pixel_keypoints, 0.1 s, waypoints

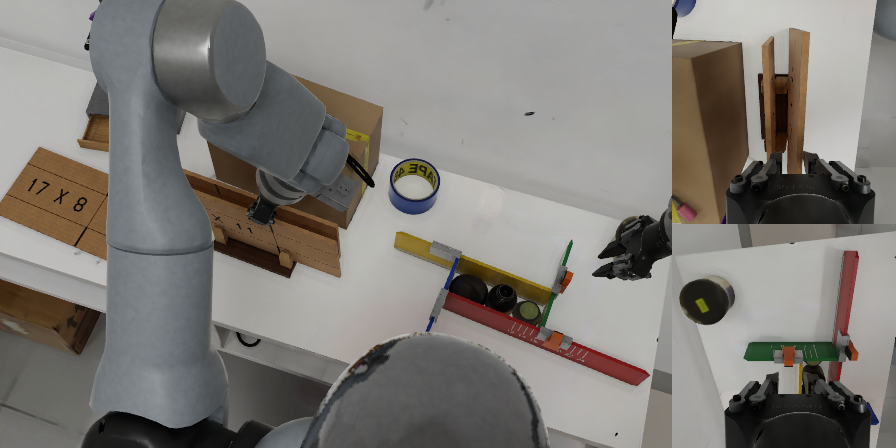R 404 63 1236, -30 30 91, -41 82 -40, 30. L -122 -19 1260, -29 24 93, -37 87 -34, 25. Camera 1300, 0 -44 -90

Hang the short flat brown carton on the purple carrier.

R814528501768538501758583500 L438451499415502499428461500
